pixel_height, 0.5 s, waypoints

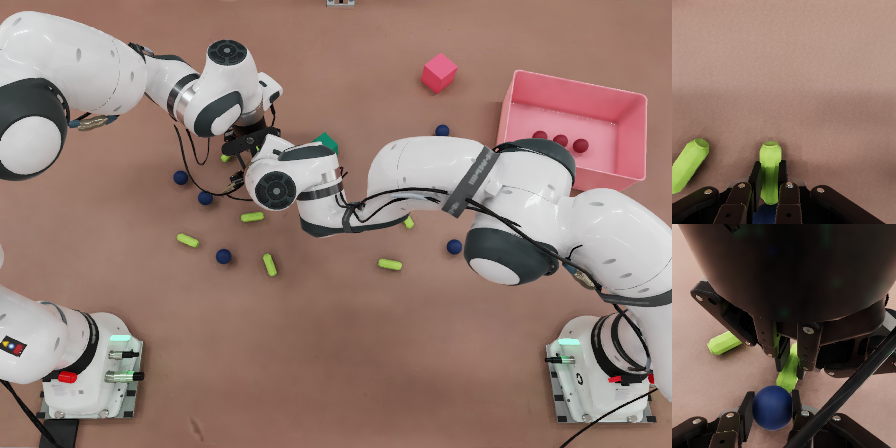R -200 1009 538, -26 79 56, 91 0 42, 35. L -200 1013 583, 0 100 0, 100 0 2, 17. Camera 1032, 0 93 36, 100 0 0

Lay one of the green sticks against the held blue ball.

R257169019498501500465 L258153017499500500518
